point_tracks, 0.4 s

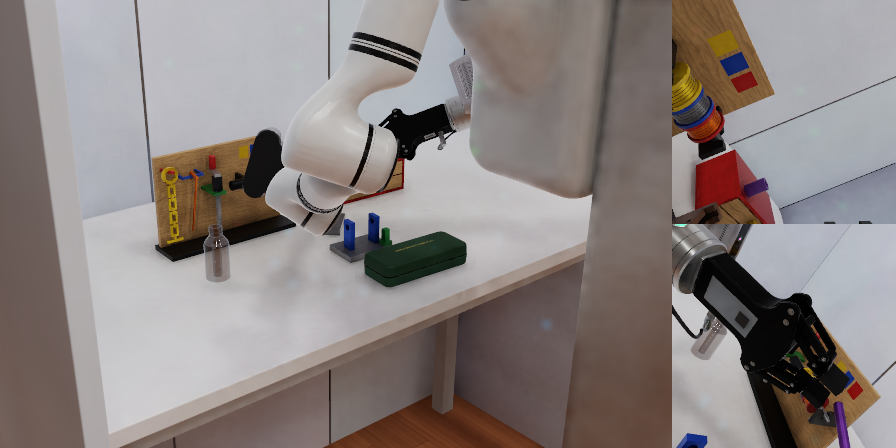R 57 -127 1410, -92 33 23, -19 -86 48, 7. L 10 -131 1361, 14 -32 94, 38 -86 -35, 18. Camera 578, 0 -92 -39
0: (439.7, 120.3, 1.383)
1: (372.3, 153.0, 1.403)
2: (368.8, 139.5, 1.416)
10: (331.5, 160.2, 1.248)
11: (347.0, 130.6, 1.354)
12: (337.8, 152.3, 1.368)

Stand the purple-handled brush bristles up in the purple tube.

0: (436.3, 116.2, 1.391)
1: (369.9, 148.3, 1.418)
2: (366.6, 137.5, 1.424)
10: (300.1, 151.1, 1.225)
11: (326.1, 136.8, 1.336)
12: (316.7, 159.7, 1.344)
